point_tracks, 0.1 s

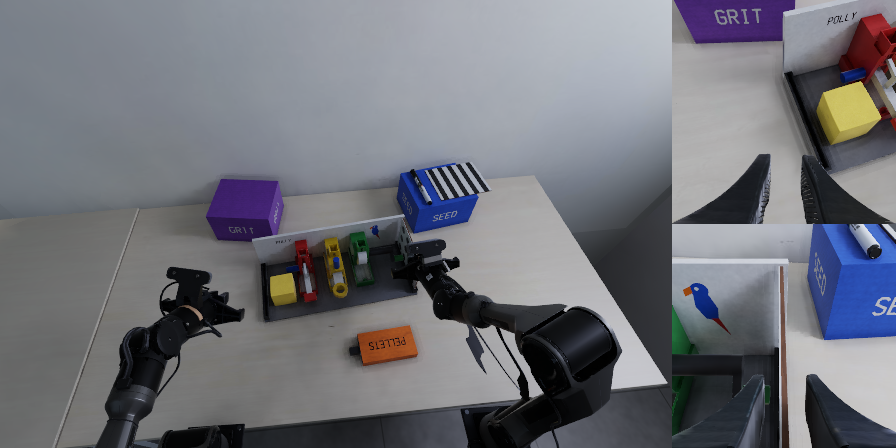R 206 78 882, -12 -38 92, 99 -15 7, 24. L -252 159 735, 13 -12 98, 99 10 -12, 19. Camera 874, -3 -62 -79
0: (433.4, 278.8, 0.772)
1: (407.4, 255.6, 0.881)
2: (423.9, 252.8, 0.884)
10: (188.0, 319.5, 0.617)
11: (227.7, 298.8, 0.733)
12: (210.4, 296.5, 0.738)

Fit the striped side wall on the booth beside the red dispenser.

0: (433.5, 279.2, 0.770)
1: (406.7, 256.6, 0.879)
2: (423.6, 253.7, 0.882)
10: (188.0, 319.4, 0.617)
11: (227.9, 298.8, 0.733)
12: (210.2, 296.4, 0.738)
